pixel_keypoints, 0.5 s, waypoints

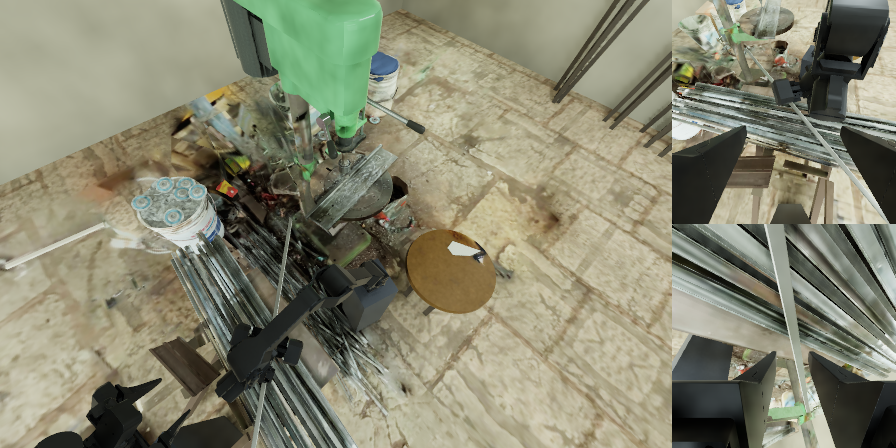R -189 329 809, -7 10 99, -95 -31 -3, 30. L -333 351 551, 44 -21 87, 80 53 -28, 86. Camera 896, 0 -51 -86

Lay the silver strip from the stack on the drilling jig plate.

R420706506441688503422687505 L264845500352790500319734500
